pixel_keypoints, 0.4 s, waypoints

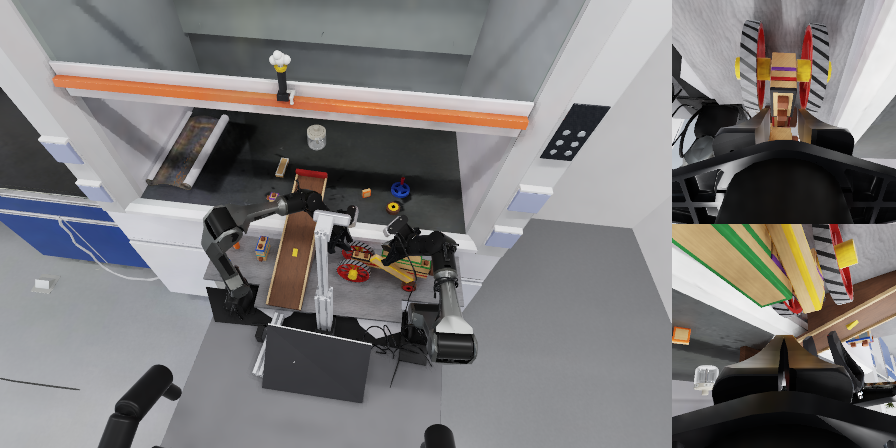R 155 70 1137, -52 7 85, -68 56 -47, 0. L 38 64 1196, 54 61 59, 19 -76 62, 27. Camera 1108, 1 -58 -82

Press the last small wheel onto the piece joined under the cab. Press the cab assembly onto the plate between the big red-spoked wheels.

R579510525564510535550523522 L479489494499506510499534493
